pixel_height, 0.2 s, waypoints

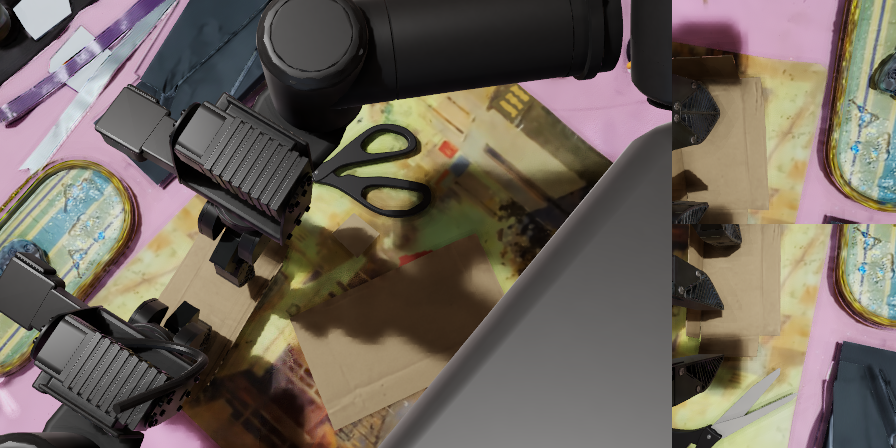R -75 857 151, -5 99 -9, 52 11 84, 42. L -137 876 61, 10 98 17, 51 -19 84, 0. Camera 898, 0 98 19, 100 0 0

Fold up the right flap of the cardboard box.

R255239024502500499499 L193338022500500500500
